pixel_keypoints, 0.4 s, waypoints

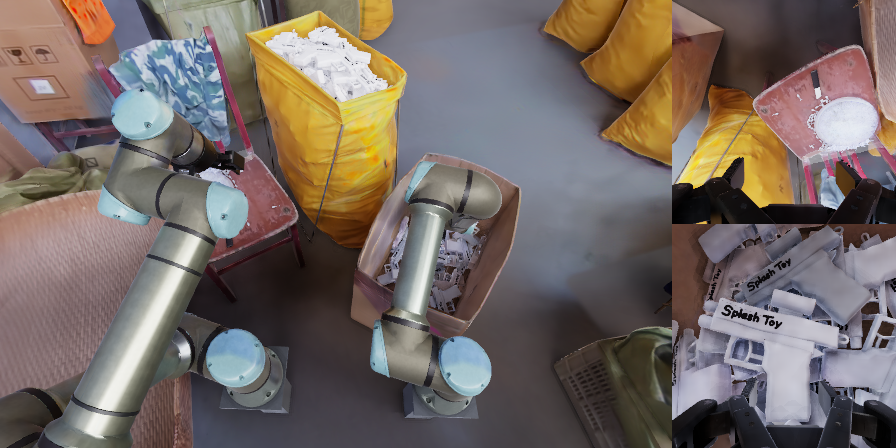R 416 83 1539, 24 71 66, -94 -1 35, 64. L -273 -128 818, 4 10 99, -100 -2 4, 88. Camera 1419, -2 -57 -82

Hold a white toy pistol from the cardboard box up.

R592501504599531509589530500
